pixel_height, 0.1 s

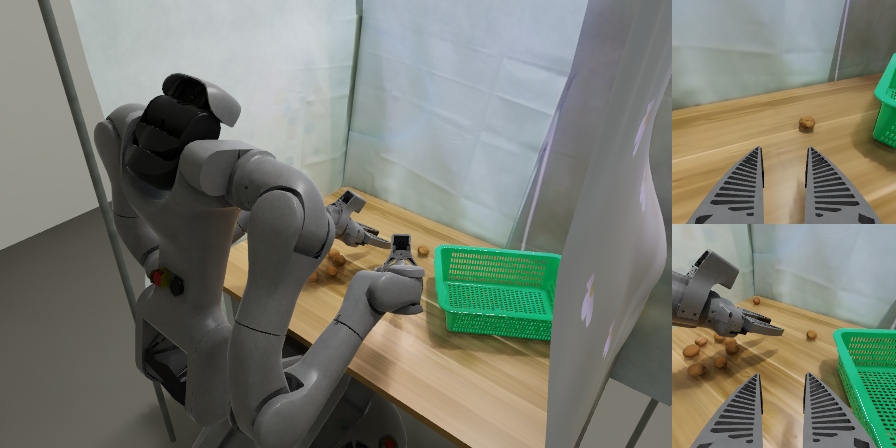R 143 817 989, 6 57 82, 100 0 -7, 58. L 128 878 1208, 69 58 43, 53 0 -85, 58. Camera 951, 0 56 83, 100 0 0

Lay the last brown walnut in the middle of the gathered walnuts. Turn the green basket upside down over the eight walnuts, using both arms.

R408273139502502500502 L393239072500505500502
